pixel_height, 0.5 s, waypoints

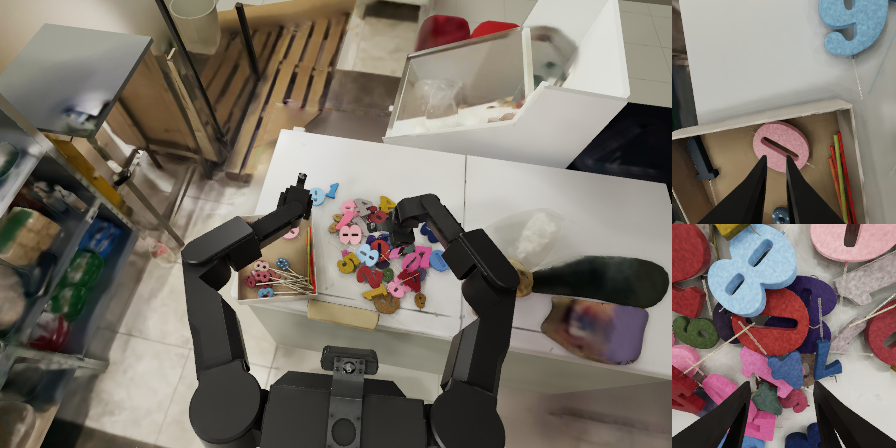R 196 1068 507, -9 100 -2, -11 1 99, 48. L -131 1053 591, -19 95 23, 96 23 -16, 15. Camera 1140, 1 89 47, 100 -1 0

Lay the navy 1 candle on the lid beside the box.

R397239073501500499499 L252237079485475503499
